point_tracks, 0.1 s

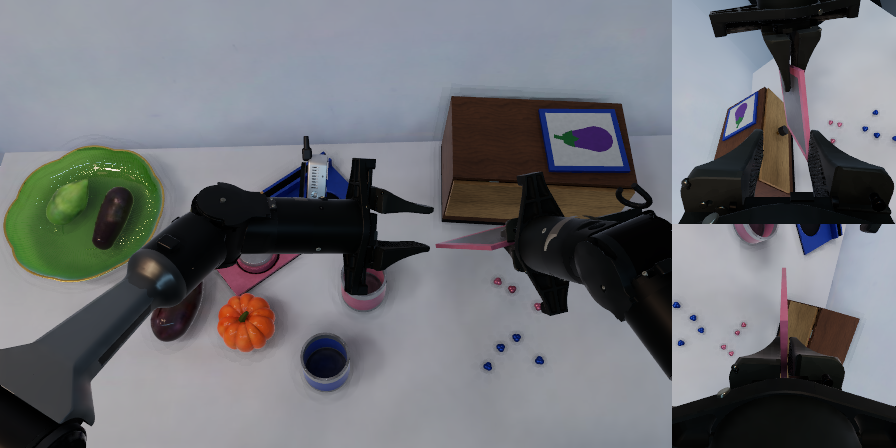R 201 17 685, -12 -5 99, -20 -98 -7, 5. L 89 3 671, 93 1 36, -6 99 12, 34. Camera 855, -2 -49 -87
0: (568.4, 248.2, 0.566)
1: (517.2, 249.8, 0.686)
2: (513.2, 228.0, 0.685)
10: (314.1, 225.6, 0.627)
11: (415.7, 250.9, 0.674)
12: (419.2, 201.9, 0.668)

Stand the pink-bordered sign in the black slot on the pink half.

0: (524.2, 251.0, 0.579)
1: (494.9, 245.6, 0.700)
2: (485.8, 231.0, 0.698)
10: (272.1, 211.0, 0.622)
11: (370.1, 241.9, 0.682)
12: (380.8, 189.5, 0.665)
